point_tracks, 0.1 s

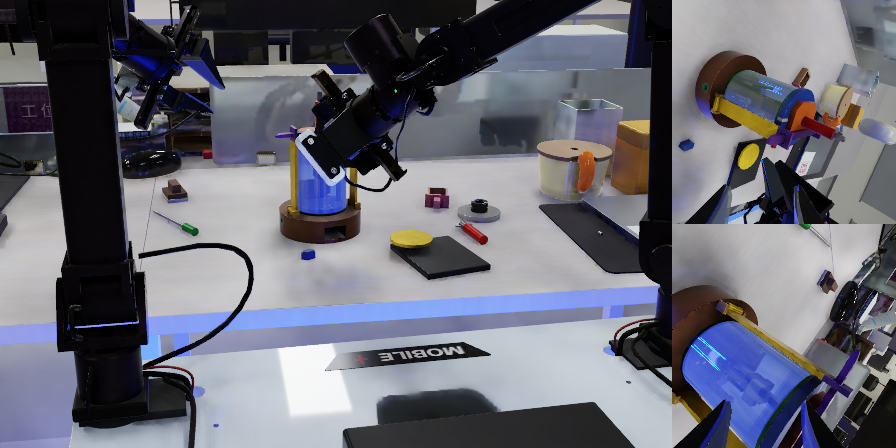R -12 -99 1126, -56 37 75, -62 -78 -8, 38. L -163 -168 1099, 62 38 68, 36 -91 18, 33. Camera 437, 1 -94 -35
0: (380.2, 108.8, 1.036)
1: (340.6, 167.7, 1.128)
2: (313.8, 133.6, 1.124)
10: (140.6, 48.3, 1.017)
11: (219.7, 78.6, 1.104)
12: (203.9, 114.4, 1.094)

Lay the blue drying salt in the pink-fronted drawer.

0: (342.0, 122.5, 1.027)
1: (333.6, 195.9, 1.114)
2: (294.2, 176.2, 1.114)
10: (117.3, 62.7, 0.991)
11: (205.5, 81.1, 1.072)
12: (183.4, 115.3, 1.085)
